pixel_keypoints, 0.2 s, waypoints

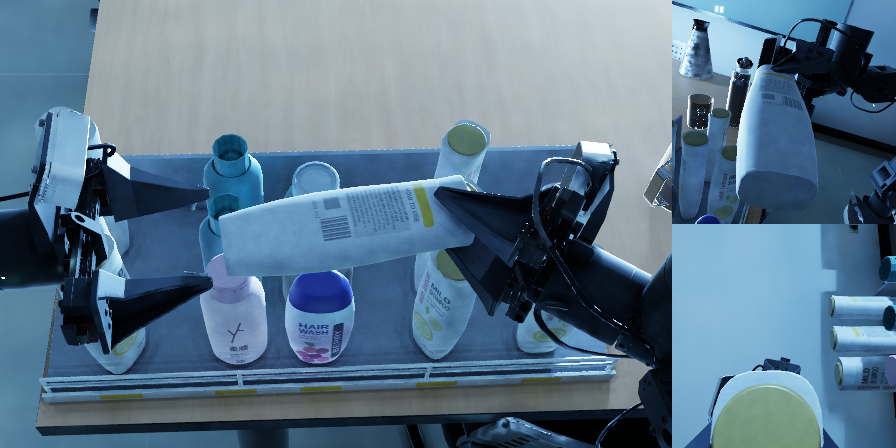R 84 -5 633, -84 -47 27, -3 53 85, 36. L -104 10 612, 99 -9 11, 14 72 -68, 84. Camera 872, 4 -52 -85

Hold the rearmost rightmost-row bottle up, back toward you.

R759607500614478525610499477 L214557499389618507376441497
